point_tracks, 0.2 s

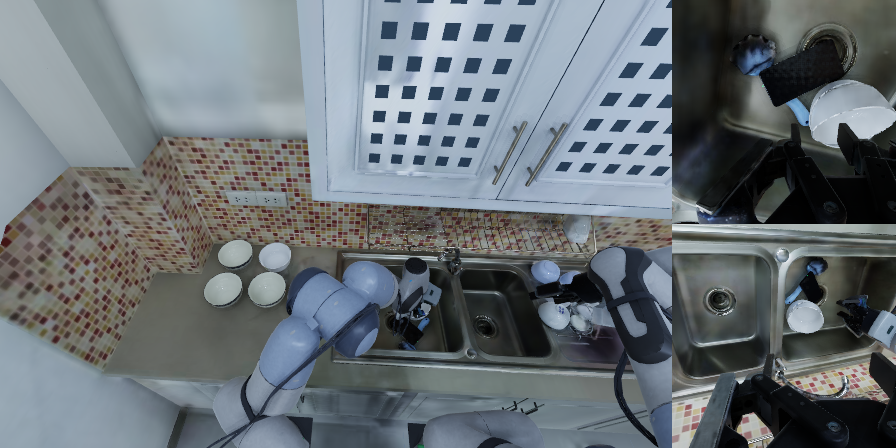R 590 215 855, -32 43 85, -95 -19 -26, 88. L 313 343 1204, 17 62 77, -26 -72 64, 41. Camera 1345, 0 -67 -74
0: (585.2, 288.8, 0.753)
1: (556.3, 301.3, 0.869)
2: (527.5, 296.6, 0.841)
10: (414.4, 296.2, 1.112)
11: (410.4, 302.3, 1.223)
12: (416.7, 315.9, 1.185)

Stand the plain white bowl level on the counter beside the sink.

0: (585.1, 288.8, 0.753)
1: (556.3, 301.3, 0.869)
2: (527.4, 296.6, 0.841)
10: (423.7, 297.8, 1.158)
11: (419.8, 302.4, 1.271)
12: (425.5, 315.7, 1.234)
